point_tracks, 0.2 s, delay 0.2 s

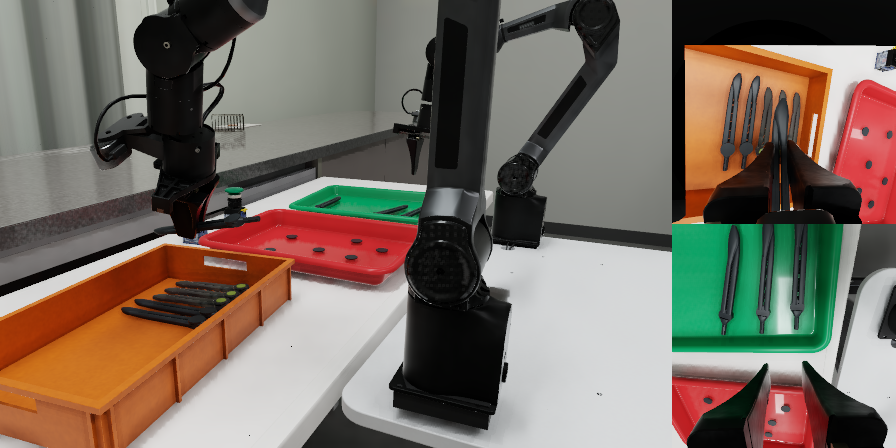R 172 -106 1048, -15 96 22, 91 22 -36, 27. L -181 -1 658, -14 82 56, 19 -53 83, 12. Camera 293, 0 -96 -27
0: (435.4, 107.8, 1.021)
1: (412.3, 167.7, 1.056)
2: (435.4, 172.1, 1.039)
10: (187.6, 134.6, 0.592)
11: (193.9, 216.7, 0.672)
12: (182.9, 230.7, 0.645)

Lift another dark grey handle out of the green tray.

0: (435.8, 124.0, 1.043)
1: (420.1, 181.0, 1.099)
2: (442.8, 184.3, 1.081)
10: (166.5, 161.1, 0.574)
11: (150.1, 248.9, 0.635)
12: (139.9, 255.6, 0.617)
